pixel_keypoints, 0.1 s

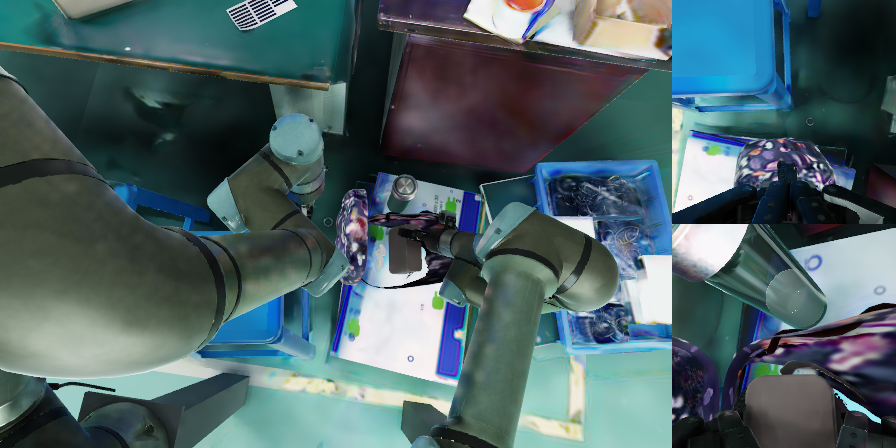R 230 30 1356, -50 -13 86, 84 16 51, 62. L -59 -45 919, 0 24 97, 3 -97 24, 1. Camera 1530, 1 -24 -97

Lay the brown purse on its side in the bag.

R603524511568512508578516498 L469440500473463499472473501
